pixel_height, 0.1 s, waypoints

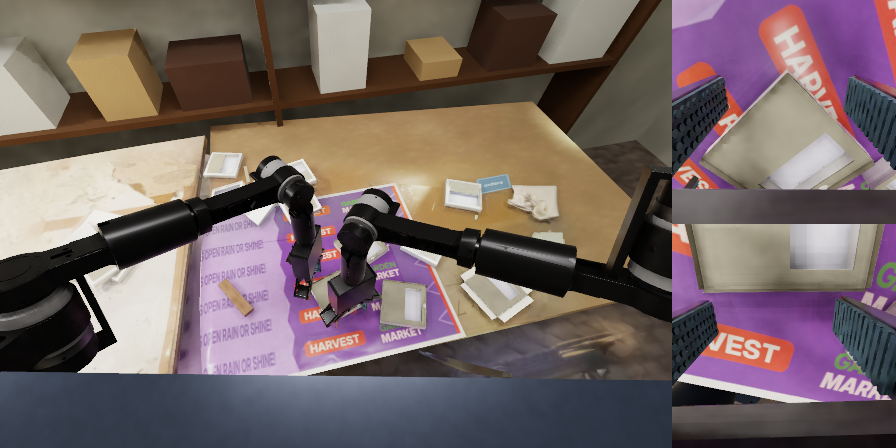R 31 780 289, 1 100 0, 86 -1 51, 76. L -66 775 374, 0 100 -1, 27 1 96, 75. Base. Camera 817, 0 81 59, 100 0 0

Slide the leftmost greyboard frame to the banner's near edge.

R349316035500500500494 L312284039500500500499 B500500500
